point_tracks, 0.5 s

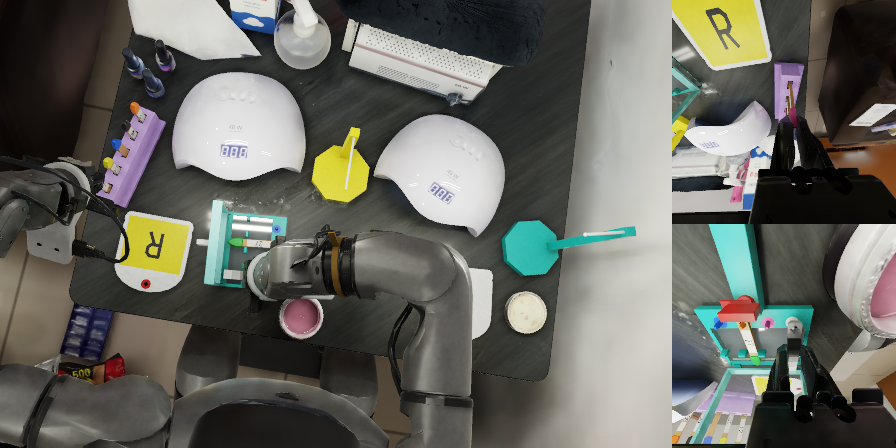R -116 76 819, -34 10 94, -8 99 -13, 13. L -312 -59 738, -2 -20 98, -94 -32 -8, 5. Camera 859, 11 -13 -99
0: (275.6, 275.4, 0.706)
1: (256.7, 265.1, 0.821)
2: (254.4, 287.9, 0.816)
10: (52.1, 192.5, 0.621)
11: (86.3, 175.5, 0.737)
12: (105.3, 181.8, 0.739)

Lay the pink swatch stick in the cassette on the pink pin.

0: (275.6, 275.7, 0.709)
1: (256.7, 266.5, 0.823)
2: (254.8, 285.9, 0.820)
10: (46.1, 189.3, 0.605)
11: (83.7, 172.3, 0.722)
12: (100.2, 177.8, 0.723)
